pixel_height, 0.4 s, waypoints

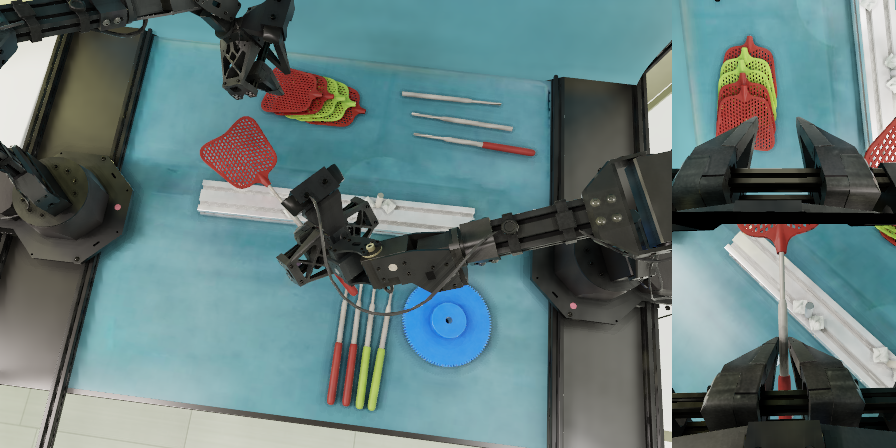R -38 762 219, -48 76 44, 76 10 65, 8. L -82 750 480, 55 83 -12, -22 0 -98, 34. Camera 897, 1 96 29, 100 -1 0

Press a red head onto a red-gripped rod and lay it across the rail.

R289229131502520500492 L276064120497501500501
